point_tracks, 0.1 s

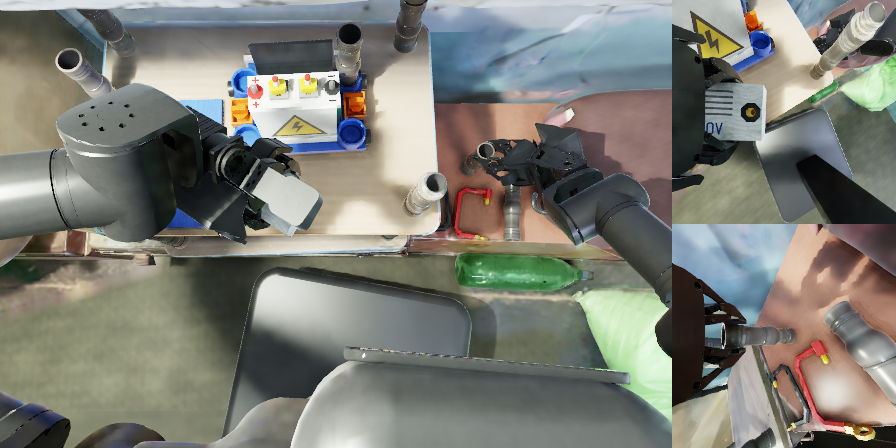R 334 -158 963, -52 -34 78, -67 74 -12, 37. L -89 -41 666, 27 21 94, -53 85 -4, 80. Camera 730, 0 -16 -99
0: (531.6, 166.5, 0.869)
1: (492.6, 144.7, 0.967)
2: (476.7, 163.0, 0.960)
10: (241.4, 172.3, 0.553)
11: (261.3, 224.9, 0.664)
12: (295.8, 170.4, 0.668)

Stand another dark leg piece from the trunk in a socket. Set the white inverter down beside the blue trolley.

0: (531.5, 166.5, 0.869)
1: (491.1, 146.4, 0.966)
2: (478.1, 161.3, 0.960)
10: (256.0, 174.1, 0.551)
11: (283.1, 222.1, 0.660)
12: (305.1, 170.9, 0.664)
